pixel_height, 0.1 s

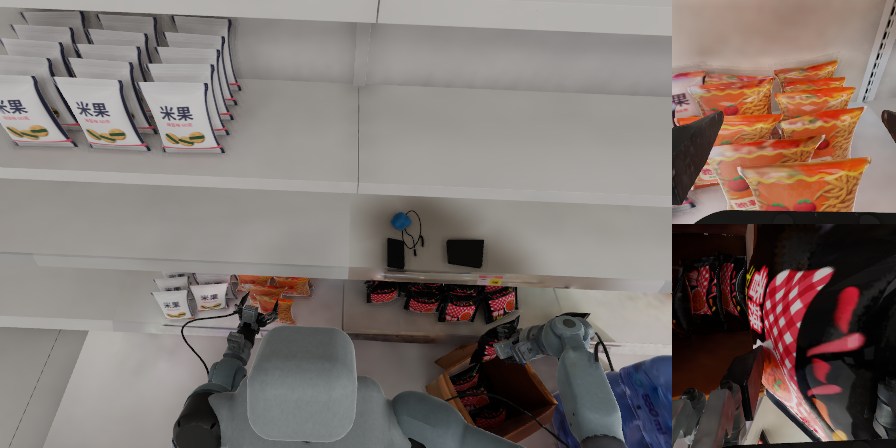R 518 1154 328, -12 96 24, -40 -27 88, 52. L -216 1217 504, 21 27 94, 98 -1 -22, 101. Camera 1602, 2 84 55, 100 -2 0

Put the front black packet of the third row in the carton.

R498353426491499498498
